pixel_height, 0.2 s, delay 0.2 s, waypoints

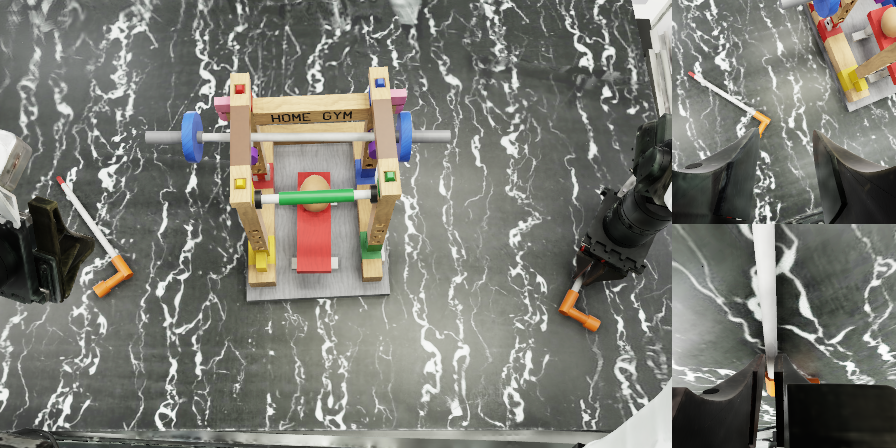R 361 786 219, 4 100 -3, 84 -5 -54, 8. L -258 555 188, 30 59 75, 95 -9 -31, 40. Camera 803, 2 94 34, 100 -2 0

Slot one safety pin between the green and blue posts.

R580255076508511517492 L065235248499501500492
